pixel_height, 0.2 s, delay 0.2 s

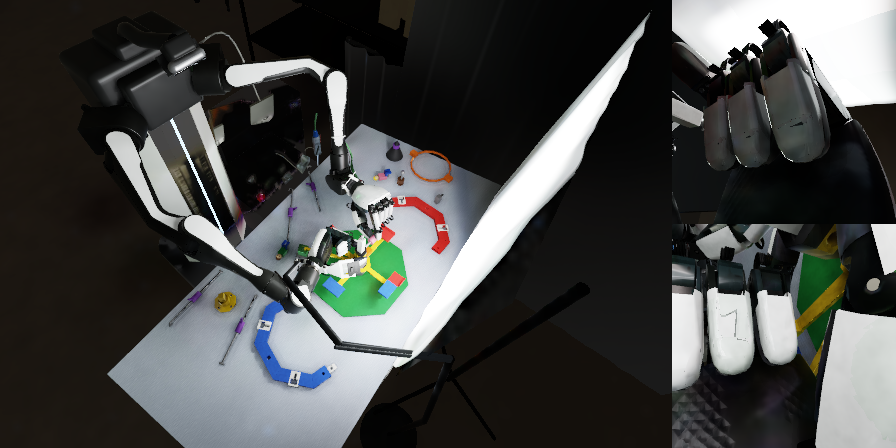R 69 901 481, 79 61 10, 11 2 -99, 31, tips 39 95 68, 40 40 73, 23 74 8, 39 72 -5, 53 72 -17. L 109 902 533, -17 38 -91, 58 -71 -40, 15, tips 31 -92 69, 31 -50 72, 20 -74 9, 32 -73 -5, 47 -73 -20. Camera 1024, 0 84 54, 100 0 0

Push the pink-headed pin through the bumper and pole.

R360252123500500500469t500500500i500500500 L372239121500500500485t500500500i500500500r500500500
